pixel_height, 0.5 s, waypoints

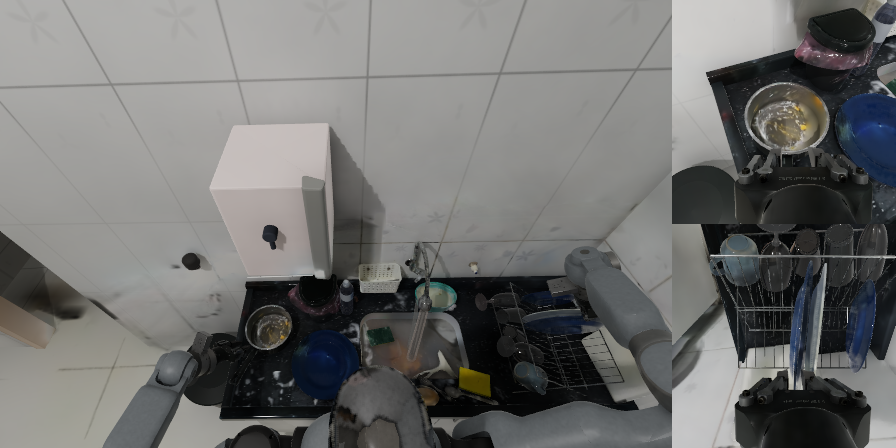R 731 954 429, 45 89 -2, 7 -1 100, 17. L -360 1128 422, 33 78 53, 90 -9 -43, 35. Camera 1305, -2 76 65, 100 3 0

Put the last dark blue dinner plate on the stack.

R586321329500500500483 L244345176500500500501
